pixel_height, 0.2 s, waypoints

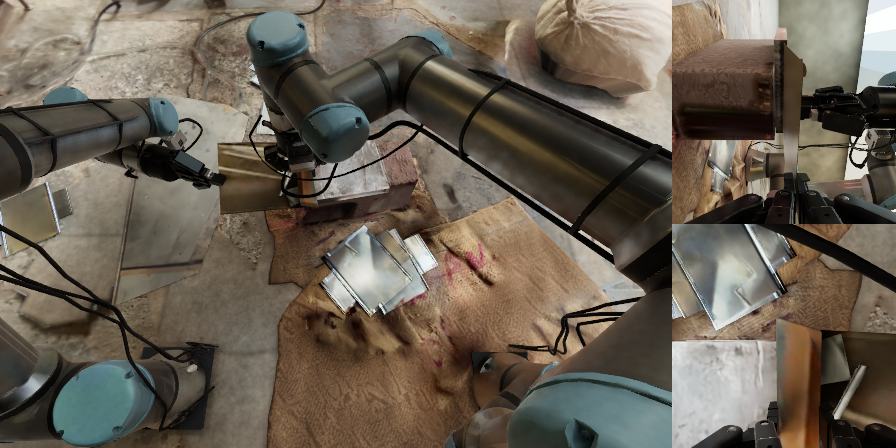R -73 567 355, 0 100 1, -98 0 -18, 34. L -261 585 345, 95 0 -32, 0 -100 0, 5. Camera 776, -1 93 38, 100 1 0

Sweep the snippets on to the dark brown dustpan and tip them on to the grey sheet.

R307164231500500500466 L216181191500500500495
